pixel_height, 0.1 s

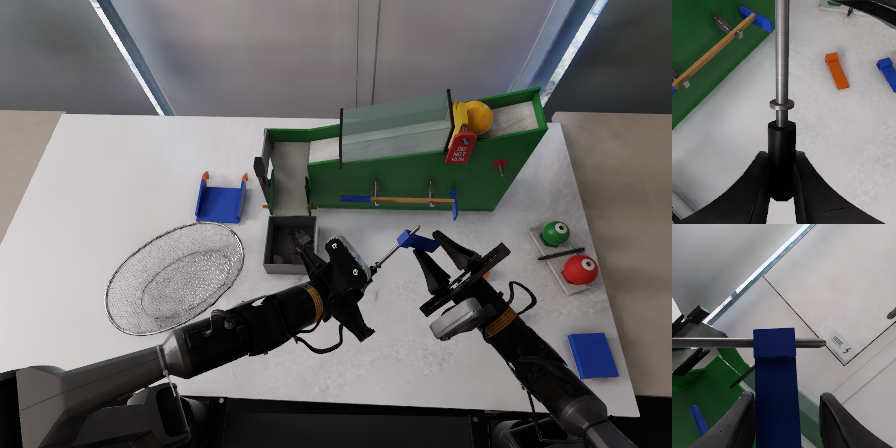R 133 568 251, -61 -13 78, 58 -74 33, 36. L 27 626 218, 59 65 48, 57 9 -82, 14. Camera 875, -2 89 46, 100 2 0

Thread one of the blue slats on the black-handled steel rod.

R442255296493502502508 L362280249500500500486
